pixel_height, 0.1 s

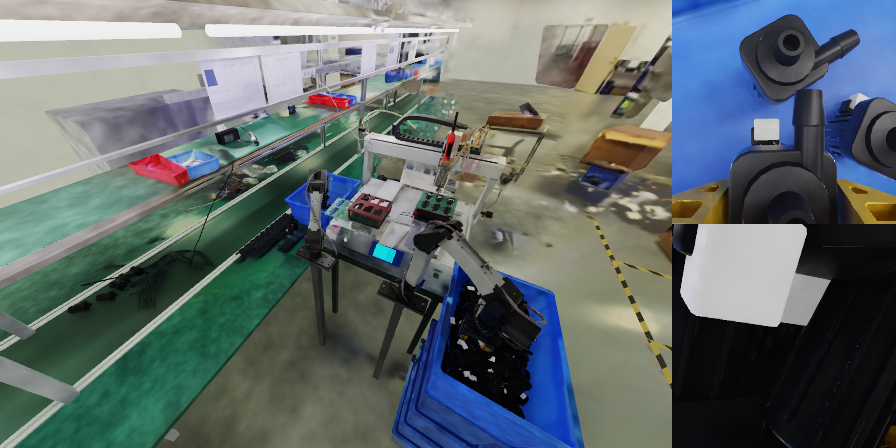R 456 795 339, 1 100 -3, 80 -2 -59, 39. L -121 934 1342, -22 85 47, 76 -16 64, 41. Camera 1052, 0 64 77, 100 0 0

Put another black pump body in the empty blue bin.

R469341242506501502489 L319207091495498502486
